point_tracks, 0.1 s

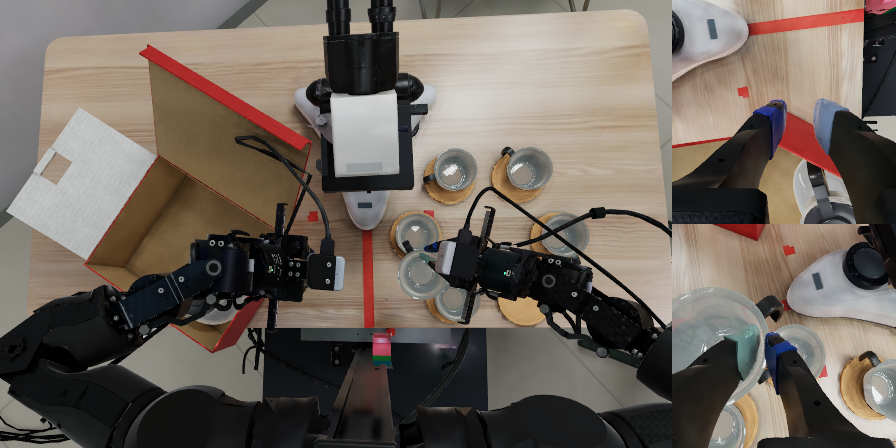R 138 45 748, -70 -15 70, 23 -97 3, 6. L -39 62 714, 44 9 89, -9 99 -5, 18. Camera 926, -7 -14 -99
0: (500.9, 270.6, 0.664)
1: (425.2, 261.8, 0.748)
2: (429.0, 245.4, 0.748)
10: (261.5, 266.3, 0.607)
11: (308.0, 280.4, 0.713)
12: (310.4, 253.9, 0.715)

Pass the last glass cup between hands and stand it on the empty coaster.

0: (526.3, 284.1, 0.670)
1: (449.9, 268.2, 0.755)
2: (453.9, 255.7, 0.756)
10: (240.4, 272.3, 0.613)
11: (290.0, 283.0, 0.719)
12: (289.3, 256.7, 0.723)
